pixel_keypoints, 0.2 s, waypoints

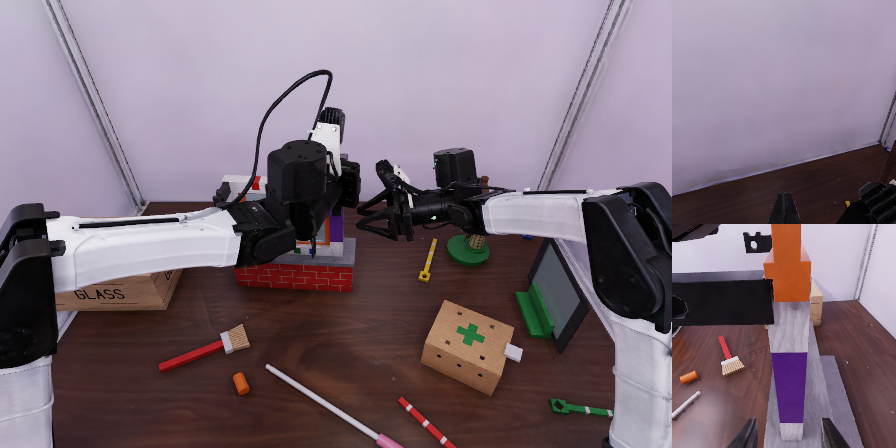R 52 -13 729, -97 13 21, 8 -64 77, 40. L 13 -108 657, 34 -57 75, 94 20 -27, 0. Camera 663, -1 -77 -64

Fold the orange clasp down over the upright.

L470471457504424472493420471
